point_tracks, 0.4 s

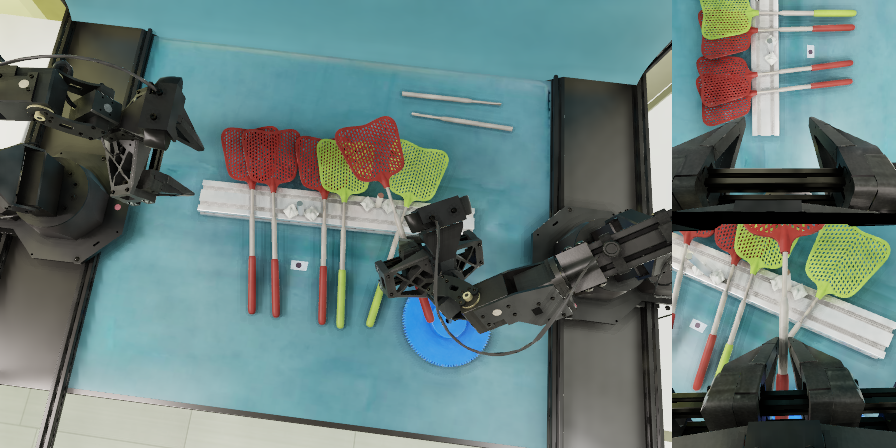R 112 30 789, -29 -36 89, 94 -30 18, 8. L -202 -77 705, 54 30 79, -11 95 -29, 61. Camera 897, 1 -29 -96
0: (444.0, 277.9, 0.682)
1: (399.0, 245.8, 0.786)
2: (415.4, 240.3, 0.791)
10: (116.2, 130.5, 0.611)
11: (186.2, 195.8, 0.694)
12: (197.4, 142.6, 0.717)

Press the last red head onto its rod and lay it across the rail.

0: (433.2, 289.8, 0.696)
1: (408.4, 247.3, 0.802)
2: (420.7, 247.4, 0.804)
10: (116.1, 130.6, 0.611)
11: (186.2, 196.1, 0.694)
12: (197.5, 142.3, 0.717)
